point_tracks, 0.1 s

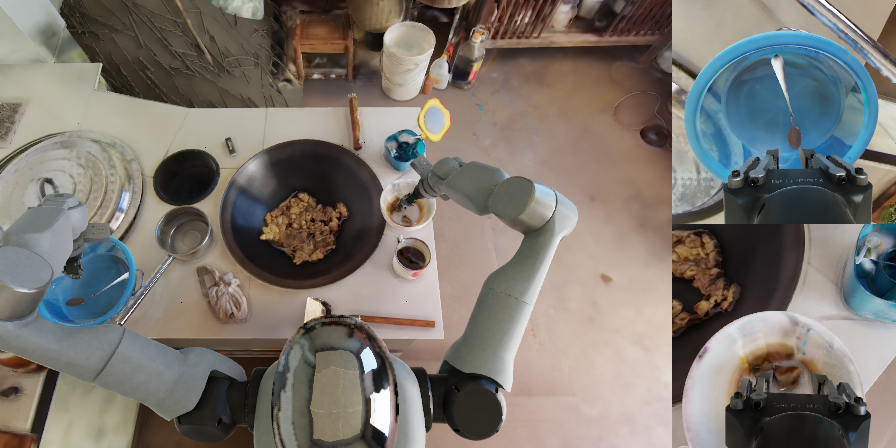R 233 -79 1321, -21 16 97, 76 -60 26, 47. L -702 134 1073, -39 49 78, 28 87 -41, 25. Camera 1210, -2 -42 -91
0: (420.3, 191.9, 1.205)
1: (398.4, 206.2, 1.312)
2: (412.5, 194.6, 1.330)
10: (71.7, 254.3, 0.979)
11: (77.9, 281.1, 1.064)
12: (77.7, 265.7, 1.082)

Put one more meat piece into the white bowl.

0: (421.1, 190.4, 1.194)
1: (399.0, 205.1, 1.301)
2: (413.4, 193.4, 1.318)
10: (71.6, 254.2, 0.979)
11: (77.9, 281.0, 1.064)
12: (77.7, 265.7, 1.082)
